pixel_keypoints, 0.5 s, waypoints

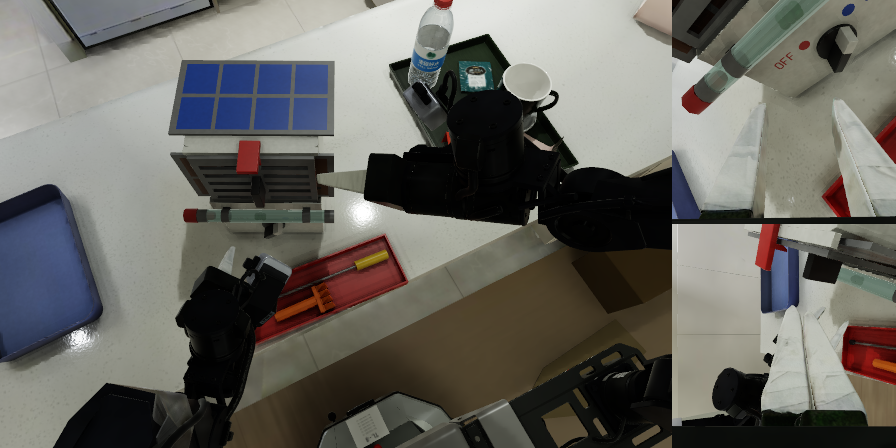R -6 -51 490, -85 -11 51, 50 7 86, 0. L -138 55 621, -1 -65 76, 78 47 41, 36. Camera 717, 0 -38 -93

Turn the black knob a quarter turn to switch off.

R551433556456425543464431542 L414636583439554567412530569
